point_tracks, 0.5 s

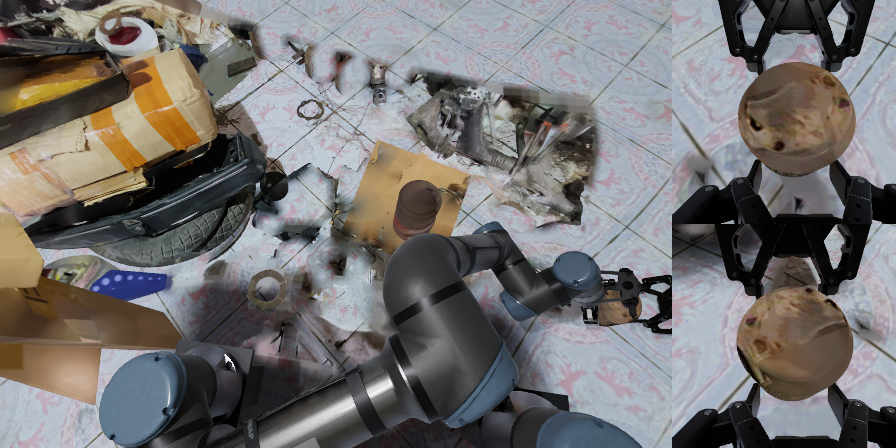R 760 214 897, -51 25 82, 14 -92 37, 70. L 666 205 907, 61 37 70, -13 92 -37, 70. Camera 1002, -7 -38 -92
0: (692.3, 304.1, 0.798)
1: (632.4, 324.7, 0.881)
2: (626.6, 289.6, 0.914)
10: (585.7, 291.3, 0.823)
11: (593.0, 319.6, 0.890)
12: (588.2, 285.3, 0.924)

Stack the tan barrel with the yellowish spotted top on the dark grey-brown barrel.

0: (695.0, 303.3, 0.790)
1: (634.3, 324.2, 0.872)
2: (628.3, 289.0, 0.905)
10: (592.7, 288.9, 0.804)
11: (600.3, 317.8, 0.871)
12: (595.3, 282.7, 0.904)
